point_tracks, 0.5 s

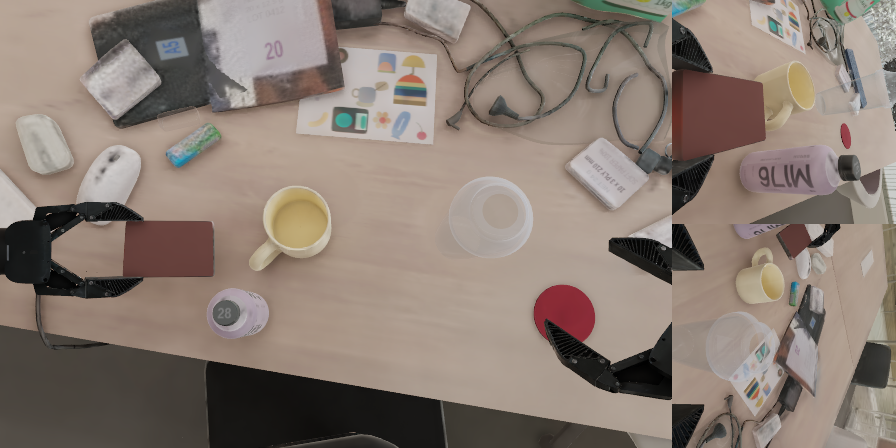R 249 50 576, -65 -48 59, 66 -74 12, 108. L -263 33 721, 87 0 49, -2 100 3, 76. Camera 807, 0 -17 -99
0: (680.9, 338.5, 0.506)
1: (530.0, 315.9, 0.568)
2: (602.2, 226.8, 0.584)
10: (39.9, 250.6, 0.662)
11: (141.2, 284.3, 0.722)
12: (141.8, 213.1, 0.720)

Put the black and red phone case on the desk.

0: (681.0, 338.3, 0.506)
1: (530.0, 315.6, 0.568)
2: (602.2, 226.6, 0.584)
10: (56.6, 288.7, 0.740)
11: (150.8, 305.2, 0.780)
12: (145.0, 250.7, 0.794)
